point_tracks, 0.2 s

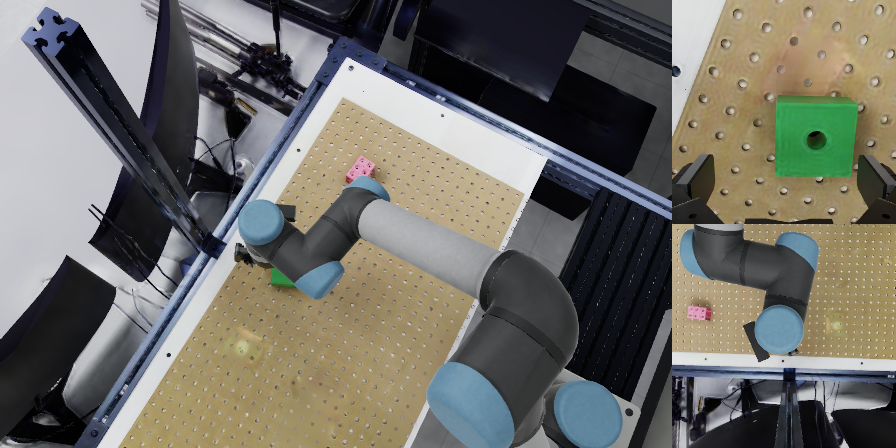R -128 83 1341, -1 31 95, 100 8 -2, 85. Camera 1387, 1 -30 -95
0: (268.7, 248.4, 1.227)
1: (248.6, 261.9, 1.342)
2: (299.1, 266.2, 1.341)

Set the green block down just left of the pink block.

0: (270.9, 249.5, 1.232)
1: (250.8, 263.2, 1.347)
2: (301.2, 267.5, 1.345)
